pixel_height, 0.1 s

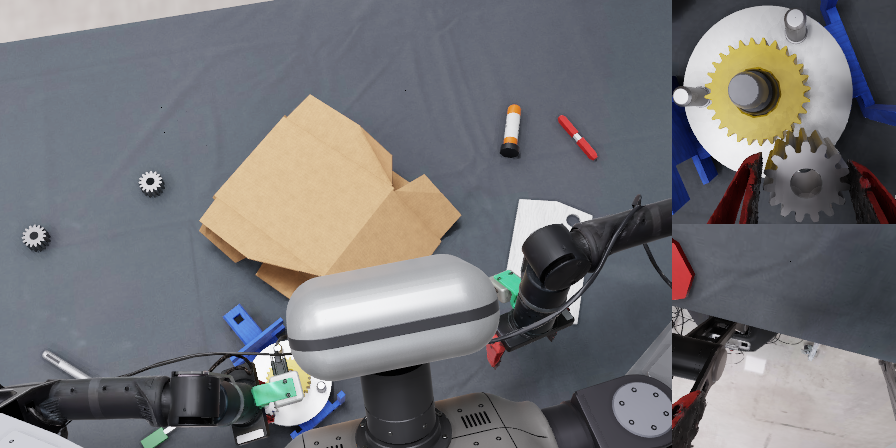R 278 1131 246, 2 96 -29, 90 11 41, 98. L -109 1203 180, 32 94 13, 26 5 -97, 42. Camera 1287, 0 93 37, 100 0 0

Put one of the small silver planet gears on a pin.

L266402087501507500458
